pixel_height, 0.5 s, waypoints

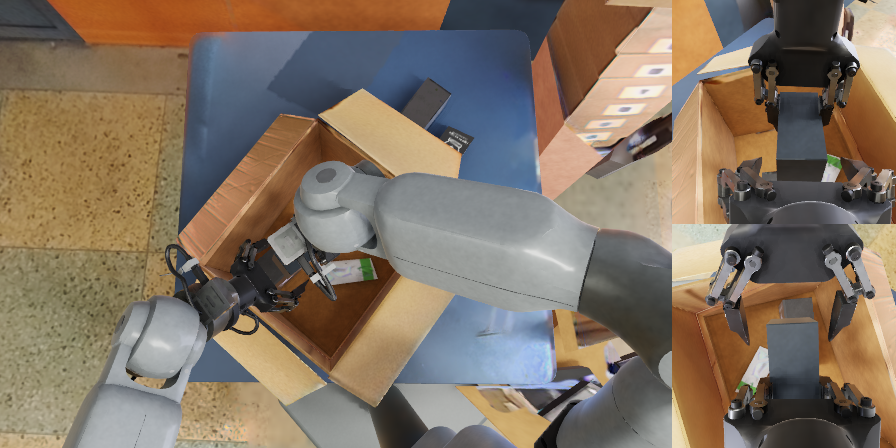R -45 774 108, -15 99 -1, -60 -8 80, 45. L -79 766 76, 47 77 42, 62 5 -78, 89. Camera 1138, 0 98 18, 100 0 0

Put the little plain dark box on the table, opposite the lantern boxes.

R311245365500500500455 L290261373500500500414
